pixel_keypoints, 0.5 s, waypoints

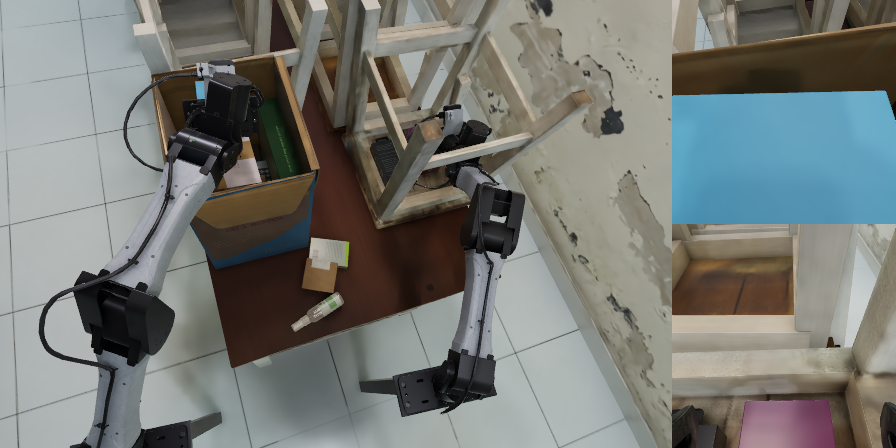R 277 -284 1161, -32 -68 66, 95 -23 23, 90. L -223 -232 786, -24 -56 79, 97 -12 21, 83. Camera 1082, 11 -37 -92

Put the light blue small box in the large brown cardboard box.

R616388500577360499613349501 L391366561412336557365338558
